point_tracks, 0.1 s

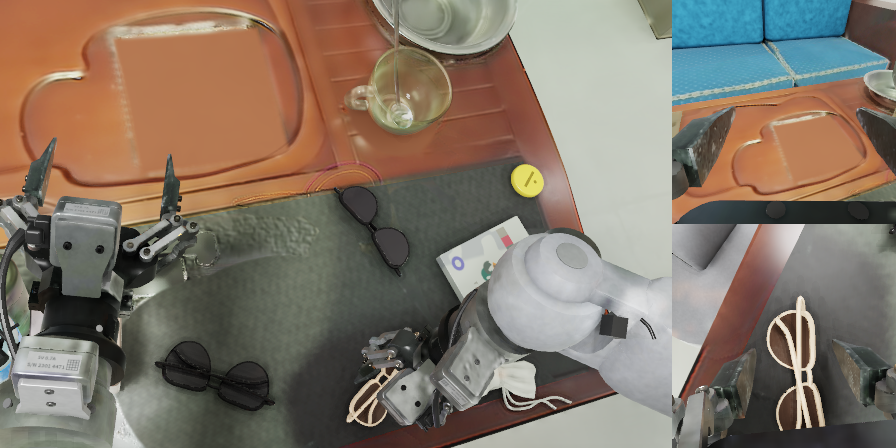R 50 198 858, -42 48 77, -73 -68 1, 63. L -181 -59 611, -2 -82 57, 97 12 22, 88. Camera 857, 27 -33 -91
0: (435.8, 362.7, 0.766)
1: (407.1, 422.8, 0.858)
2: (353.6, 373.2, 0.859)
10: (88.3, 278.5, 0.542)
11: (180.3, 160.8, 0.623)
12: (42.5, 141.4, 0.599)

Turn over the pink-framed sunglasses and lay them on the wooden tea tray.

0: (430.5, 365.2, 0.780)
1: (403.2, 423.8, 0.872)
2: (351.2, 376.0, 0.874)
